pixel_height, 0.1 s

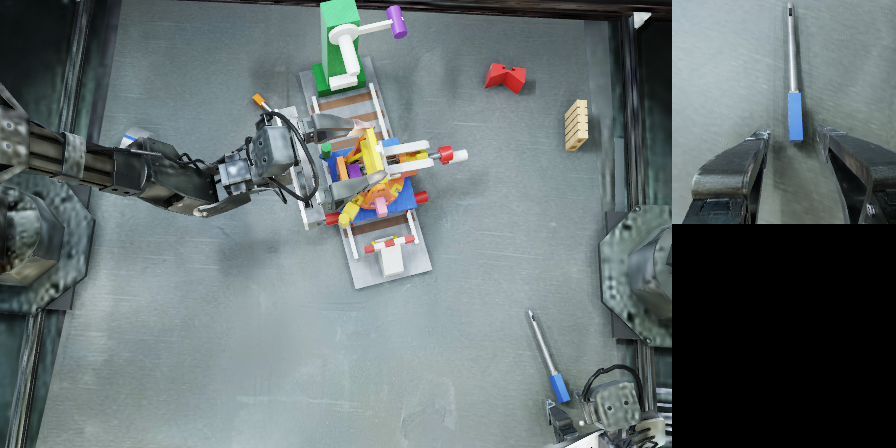R 318 927 -14, -19 76 62, 96 0 29, 34. L 50 772 289, 97 -3 25, -25 0 97, 56. Camera 948, 1 97 25, 100 -1 0

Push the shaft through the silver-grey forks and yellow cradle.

R564398021501501500499 L372152178500500500459
